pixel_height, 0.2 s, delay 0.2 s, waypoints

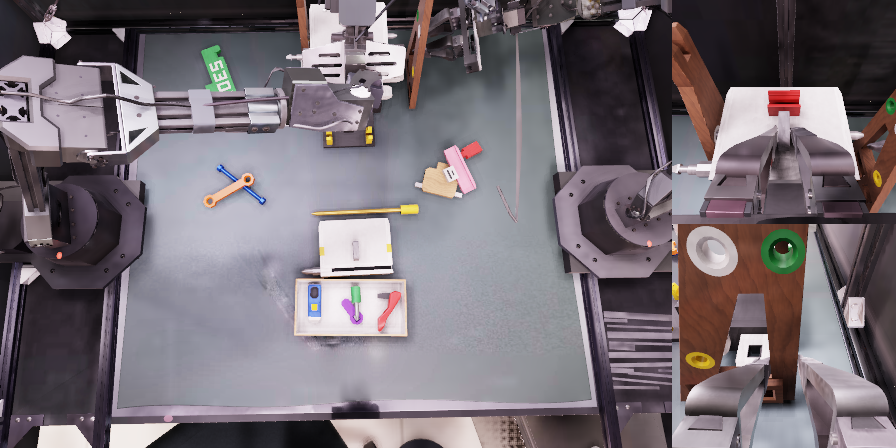R 154 735 499, -93 37 -3, -3 0 100, 20. L 22 634 446, -3 53 84, 100 1 3, 10. Camera 802, 0 98 21, 100 0 0

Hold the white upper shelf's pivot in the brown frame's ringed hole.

R410048063500500499480 L350036169500500500490
